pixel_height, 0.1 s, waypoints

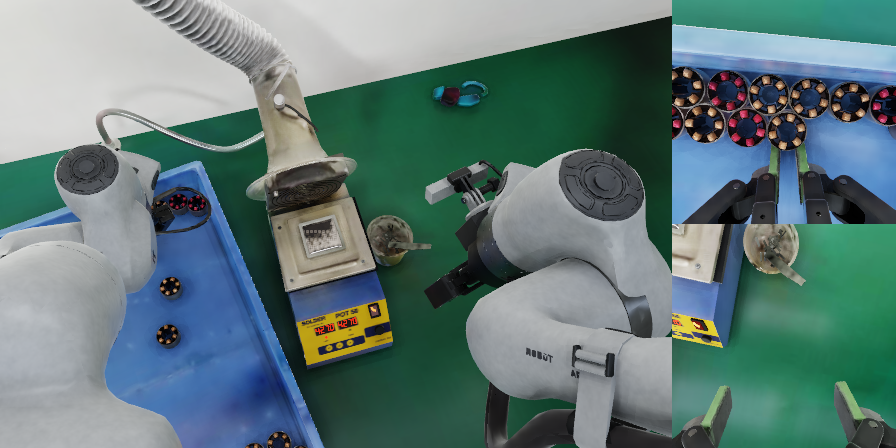R 177 720 337, -11 97 20, 86 -1 51, 90. L -329 869 476, -14 96 24, 84 -1 54, 18. Camera 893, 0 86 51, 100 0 0

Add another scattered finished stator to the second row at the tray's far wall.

R466281173500500500501 L143247038500504503501
